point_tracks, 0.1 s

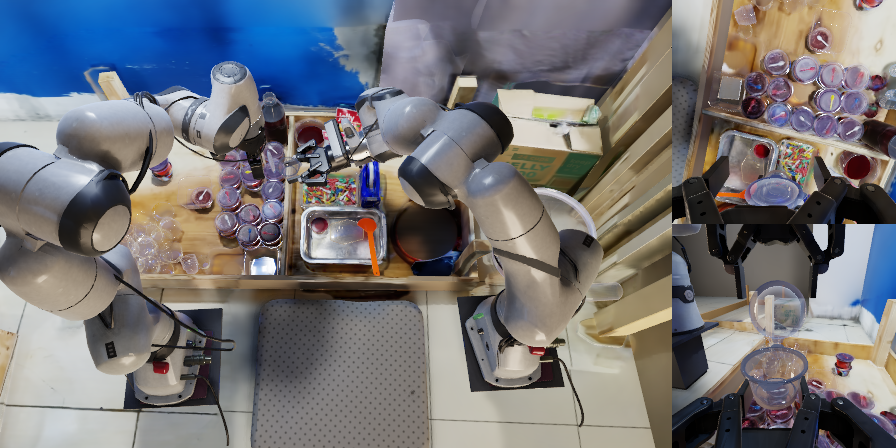R -127 -143 1388, -95 30 11, -23 -89 39, 49. L -203 -157 1307, 1 40 92, -23 -89 39, 86. Camera 1489, -1 -40 -92
0: (331.1, 158.5, 1.374)
1: (292.3, 182.9, 1.374)
2: (287.4, 161.4, 1.401)
10: (249.7, 137.8, 1.197)
11: (254.0, 146.6, 1.328)
12: (261.1, 180.9, 1.287)

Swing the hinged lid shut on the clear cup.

0: (331.1, 158.5, 1.375)
1: (290.8, 176.5, 1.382)
2: (288.7, 167.6, 1.393)
10: (253.3, 136.5, 1.199)
11: (258.6, 152.0, 1.321)
12: (263.0, 172.9, 1.296)
